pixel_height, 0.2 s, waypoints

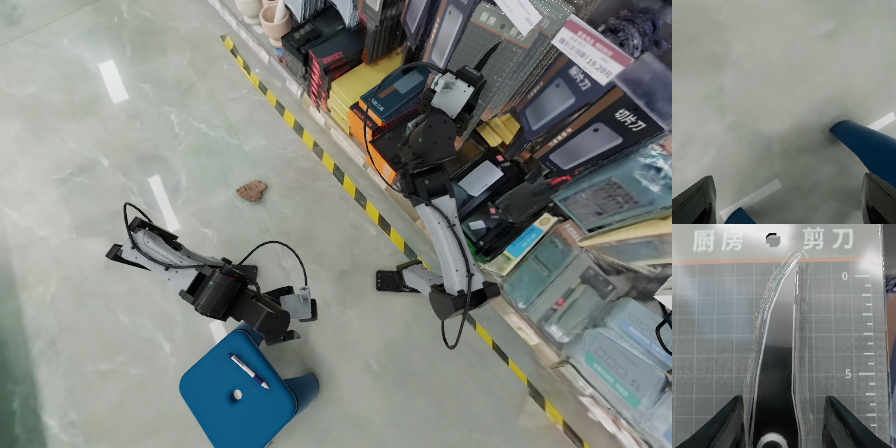R 252 424 427, 65 -20 73, 74 -3 -67, 39. L -119 695 -19, 43 88 -21, 12 -29 -95, 72. Camera 957, -3 95 31, 100 3 0

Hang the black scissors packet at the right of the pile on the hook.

R475079538501499500461 L296320264500500500499
